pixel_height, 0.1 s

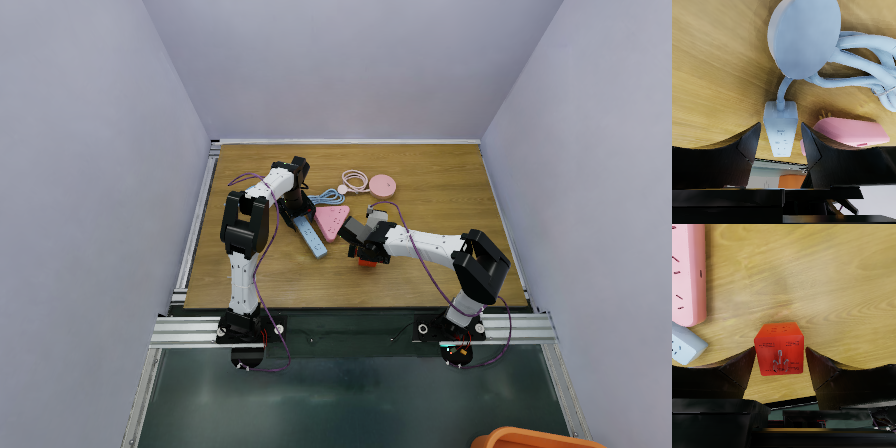R 119 907 397, 11 87 49, 98 -2 -19, 78. L -111 930 523, 0 100 1, 84 -1 54, 62. Camera 955, 1 87 49, 100 -1 0

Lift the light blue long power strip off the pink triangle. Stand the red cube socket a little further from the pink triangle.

R368254046499500500501 L301225021498500501499
